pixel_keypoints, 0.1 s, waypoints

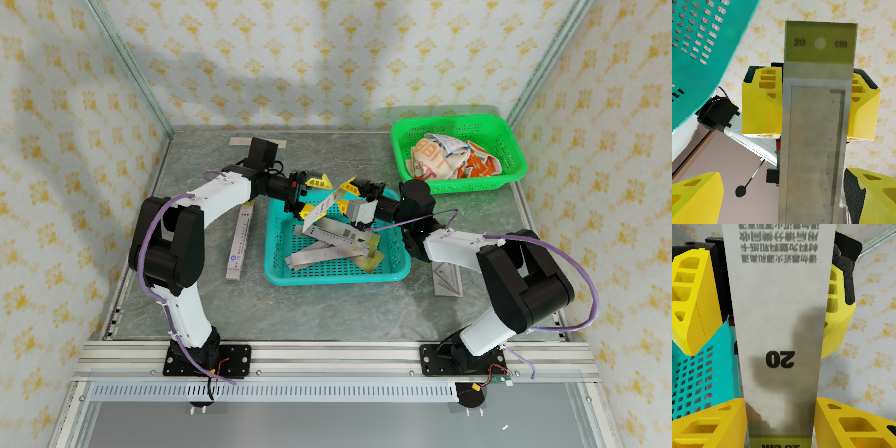R 17 -71 799, -90 -34 27, 19 -87 -46, 34. L -27 -58 790, 97 25 -2, 22 -89 -39, 60. Camera 855, 0 -50 -87

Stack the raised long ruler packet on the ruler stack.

R554480498505469498509443502 L442442482495438482489479485
